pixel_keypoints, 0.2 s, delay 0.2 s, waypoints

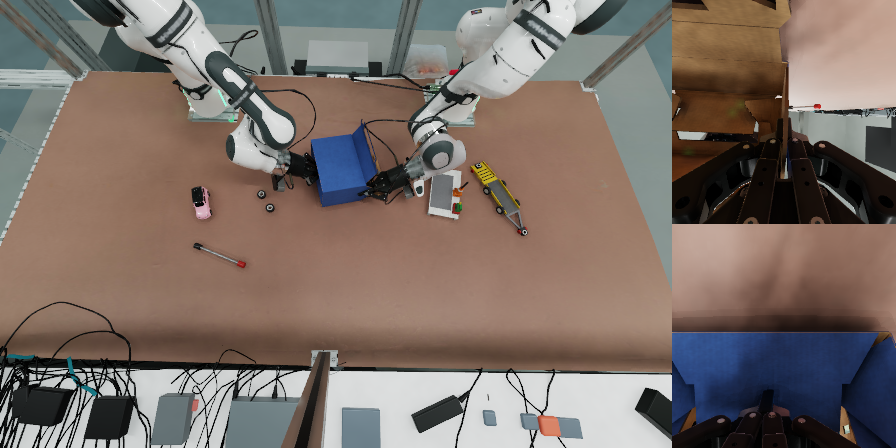R -49 -189 973, 68 8 72, -22 -93 30, 0. L 91 -113 946, -87 34 36, 25 93 -27, 4. Camera 932, 1 -32 -95

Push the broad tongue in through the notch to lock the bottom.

R457414491484428492482421492 L556434500526456502524451499
